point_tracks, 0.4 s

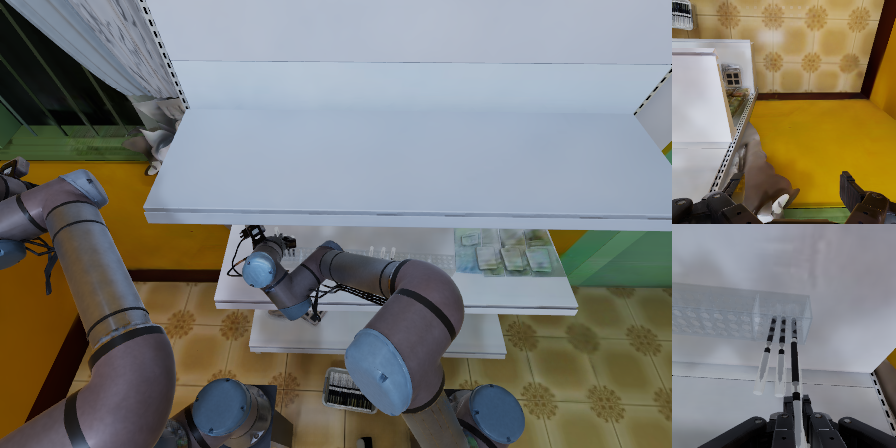R -184 44 1108, -1 -22 98, -100 6 0, 11. L -628 -32 847, 2 11 99, -100 -3 2, 88. Camera 1656, -2 -57 -82
0: (271.8, 248.8, 0.991)
1: (283.0, 237.5, 1.108)
2: (273.3, 238.1, 1.108)
10: (33.9, 202.1, 0.728)
11: (55.6, 210.2, 0.848)
12: (99.2, 211.3, 0.846)

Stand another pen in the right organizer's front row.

0: (318.7, 251.0, 0.966)
1: (315.1, 240.1, 1.083)
2: (308.9, 241.9, 1.079)
